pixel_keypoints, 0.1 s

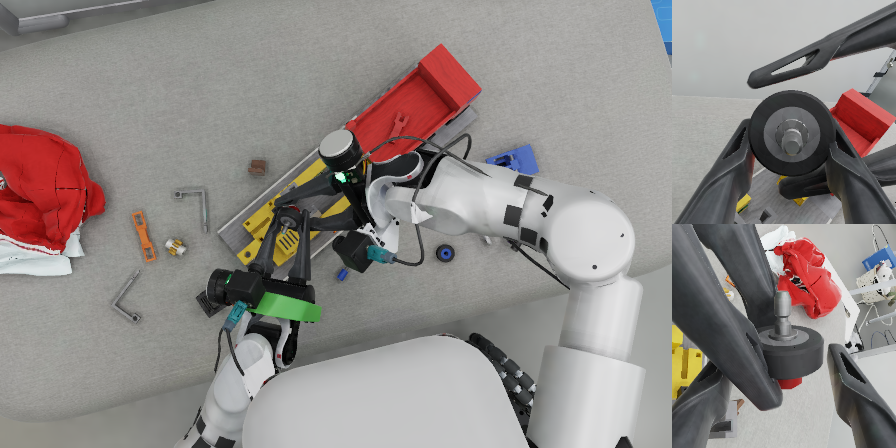R -47 -10 802, -90 22 38, -43 -63 -65, 40. L -51 -4 804, 19 -98 9, 93 15 -34, 29. Camera 1023, 1 -9 -100

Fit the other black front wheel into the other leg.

R557449500463496484455479517 L434652500463496506446493493
